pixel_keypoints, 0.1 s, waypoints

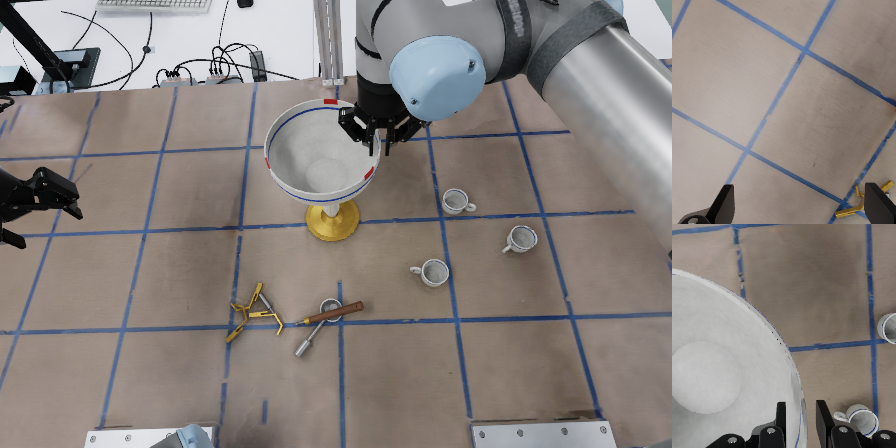R 75 -132 644, 6 43 90, 100 3 -8, 24. L -446 8 586, 6 42 91, 85 -50 17, 88. Camera 814, -5 -42 -91

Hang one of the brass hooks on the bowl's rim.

R548298476532378480556379481 L161437535265465519204528526
